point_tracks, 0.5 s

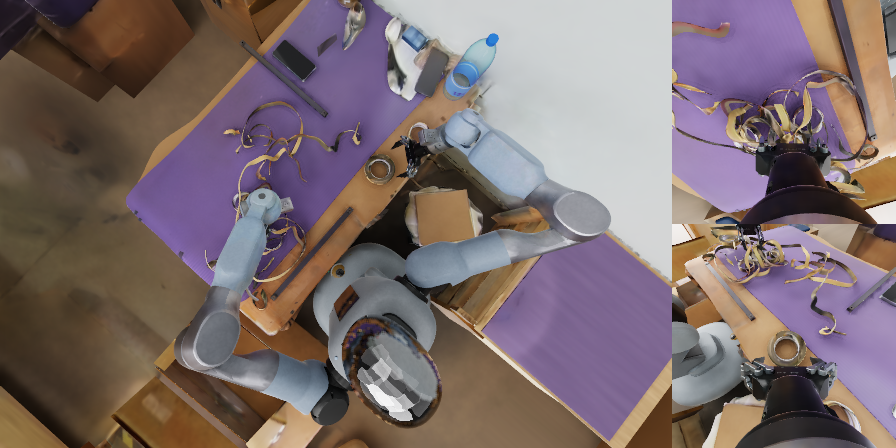R 211 -223 1046, -49 15 86, -16 -98 8, 103. L -277 10 1050, -28 20 94, 33 94 -10, 61. Camera 1739, 0 -8 -100
0: (417.4, 151.4, 0.943)
1: (396.3, 179.8, 1.041)
2: (390.4, 147.4, 1.051)
10: (262.0, 219.8, 0.937)
11: (264.2, 237.0, 1.046)
12: (257.6, 216.5, 1.054)

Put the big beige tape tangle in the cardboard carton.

0: (417.4, 151.3, 0.943)
1: (396.3, 179.7, 1.041)
2: (390.4, 147.3, 1.052)
10: (239.2, 222.5, 0.834)
11: (242.3, 235.1, 0.945)
12: (238.8, 223.9, 0.948)
